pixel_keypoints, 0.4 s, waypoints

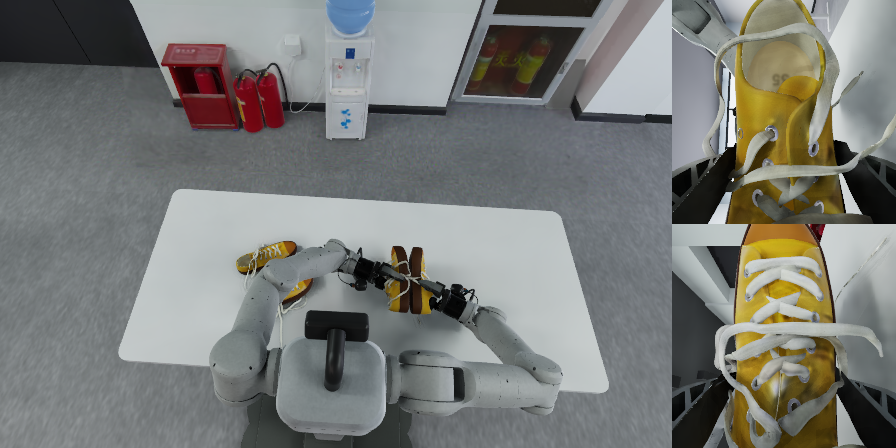R 266 206 1270, -86 -44 27, -1 54 84, 78. L 219 202 1273, 91 36 -20, -3 53 85, 76. Camera 1321, 2 -52 -86

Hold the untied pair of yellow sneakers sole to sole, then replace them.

R611618499579586512576596485 L534570497566595483569584509
